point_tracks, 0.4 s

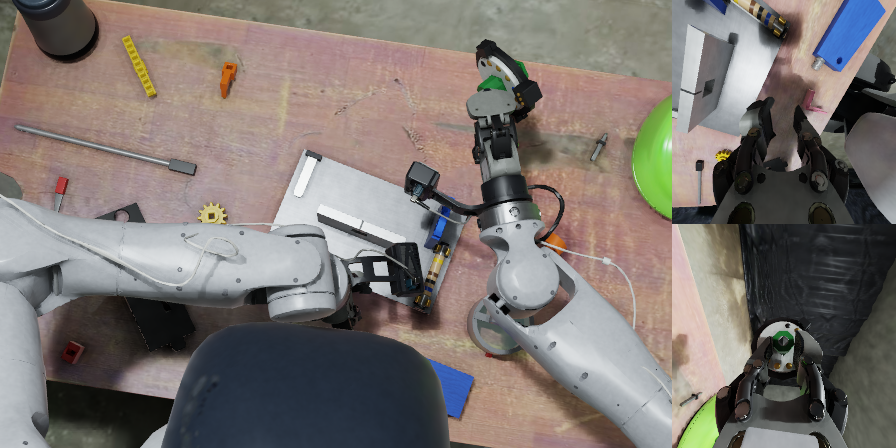R 194 -161 1086, -15 -96 24, -5 -23 -97, 29. L 23 114 1181, 27 23 94, 15 95 -27, 24. Camera 1303, 0 -15 -99
0: (503.9, 187.9, 1.057)
1: (483.1, 107.1, 1.110)
2: (487.7, 93.0, 1.062)
10: (328.4, 292.2, 1.069)
11: (354.4, 320.5, 1.175)
12: (349.7, 289.7, 1.188)

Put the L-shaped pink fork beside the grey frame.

0: (504.0, 187.7, 1.057)
1: (484.5, 102.9, 1.095)
2: (486.3, 97.1, 1.076)
10: (352.0, 332.3, 1.088)
11: (354.8, 352.8, 1.202)
12: (355.4, 322.1, 1.210)
